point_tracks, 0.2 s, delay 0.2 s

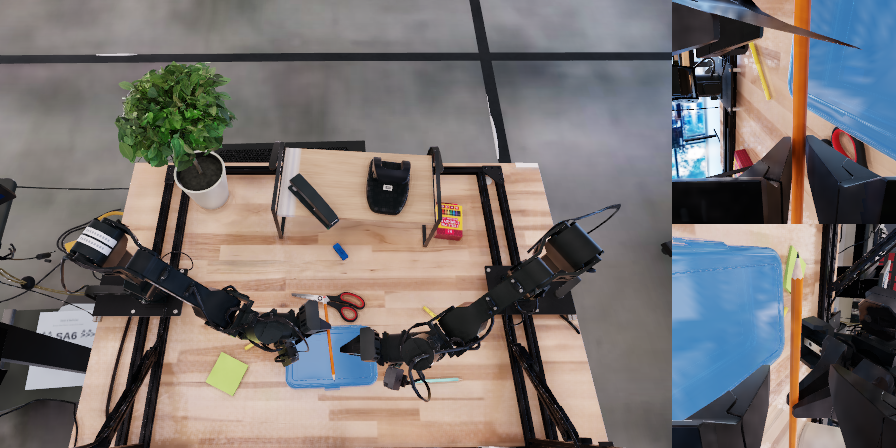R 31 272 879, -89 19 41, -45 -37 -81, 30. L -26 231 920, 86 15 50, -50 47 73, 6. Camera 1051, 1 -42 -91
0: (404.0, 346.5, 0.830)
1: (355.2, 351.9, 0.899)
2: (345.4, 349.1, 0.859)
10: (274.9, 325.3, 0.861)
11: (321.7, 328.3, 0.930)
12: (327.3, 325.0, 0.911)

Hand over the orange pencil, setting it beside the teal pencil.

0: (404.0, 346.6, 0.830)
1: (355.2, 351.9, 0.900)
2: (345.3, 349.1, 0.859)
10: (277.2, 323.8, 0.862)
11: (325.3, 328.0, 0.924)
12: (329.5, 325.9, 0.909)
